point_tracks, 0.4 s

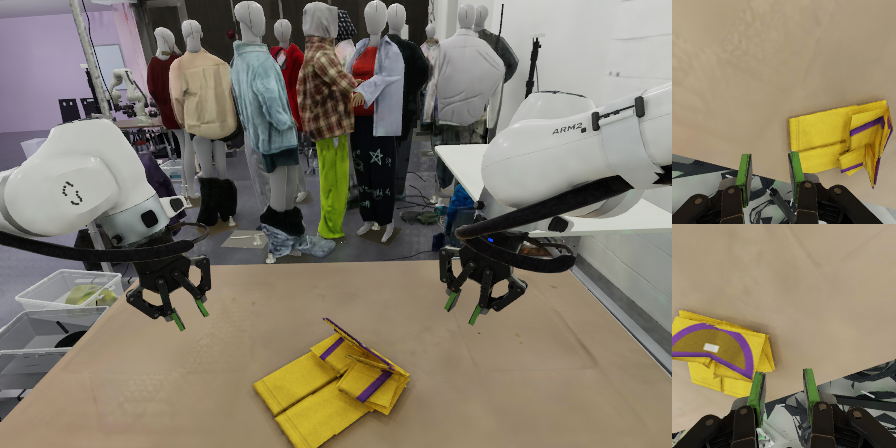R 210 142 618, -22 88 42, 77 42 -48, 31. L -251 161 649, 30 87 38, 81 -44 38, 32. Camera 567, -6 -90 -42
0: (491.8, 247.8, 0.567)
1: (449.1, 301.9, 0.630)
2: (478.0, 318.2, 0.606)
10: (157.9, 258.6, 0.604)
11: (205.5, 308.7, 0.659)
12: (176.6, 324.9, 0.639)

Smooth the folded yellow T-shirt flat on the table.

0: (492.5, 247.8, 0.567)
1: (450.2, 301.9, 0.631)
2: (478.7, 318.0, 0.606)
10: (157.9, 258.6, 0.604)
11: (205.3, 308.8, 0.659)
12: (176.8, 324.8, 0.639)
